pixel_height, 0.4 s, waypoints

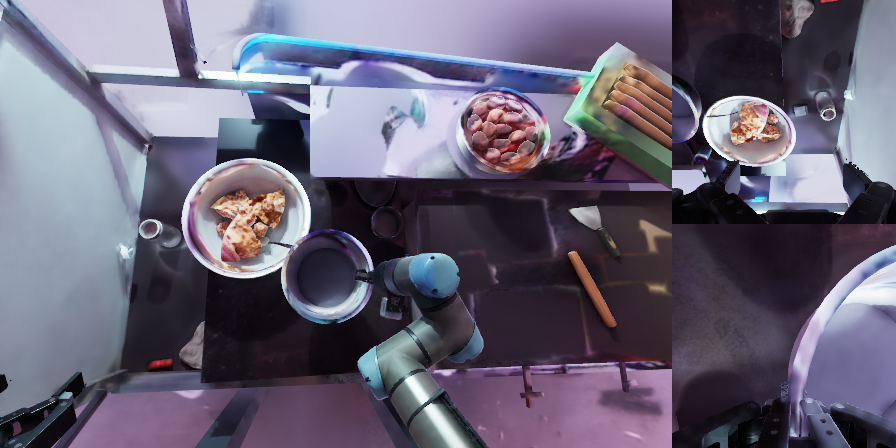R 149 813 37, -22 97 3, -97 -22 12, 5. L -339 450 -107, 2 88 47, -100 1 1, 88. Camera 993, 8 97 22, 100 -8 0

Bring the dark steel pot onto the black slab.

R343311087501452501495
